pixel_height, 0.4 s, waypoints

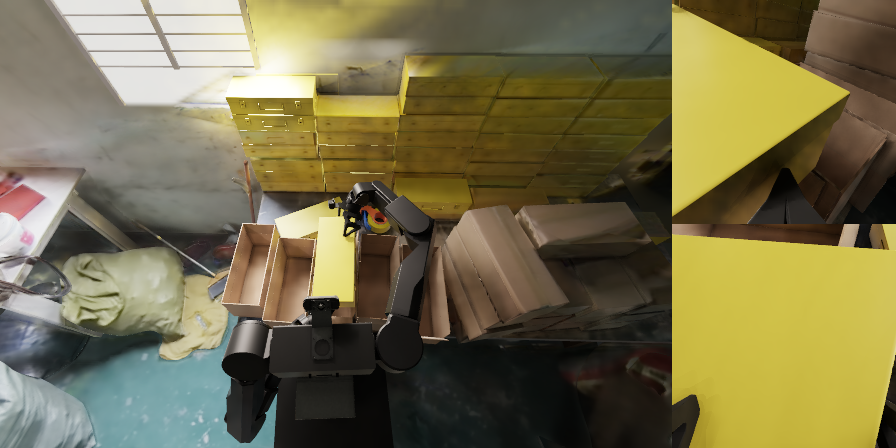R 13 1041 651, -42 84 -34, -20 28 94, 100. L -20 1089 333, 79 9 61, 61 -20 -77, 0. Camera 1335, -1 84 54, 100 2 0

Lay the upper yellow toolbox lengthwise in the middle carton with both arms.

R340237235500489498499 L332305220492487521500
